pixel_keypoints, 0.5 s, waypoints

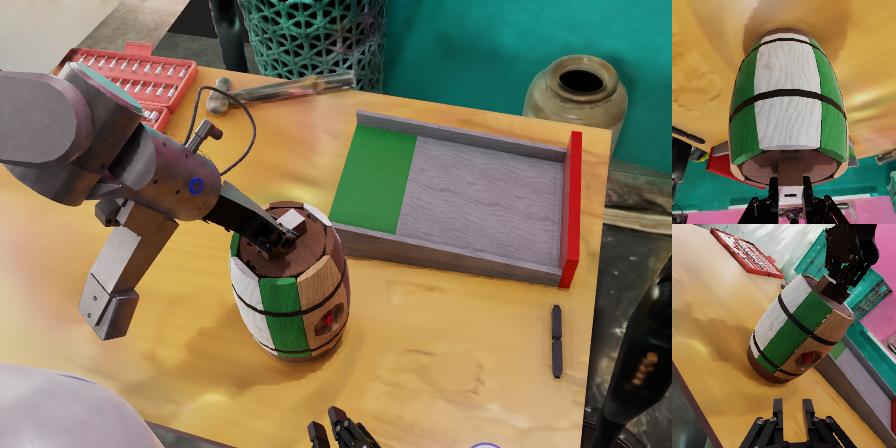R -7 192 642, -23 -57 79, 71 -66 -26, 18. L -58 7 687, 44 25 86, -68 -54 50, 20. Camera 725, -8 -62 -78

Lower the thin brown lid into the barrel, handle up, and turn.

R525911500480816499504786501 L375473514438512505451528519
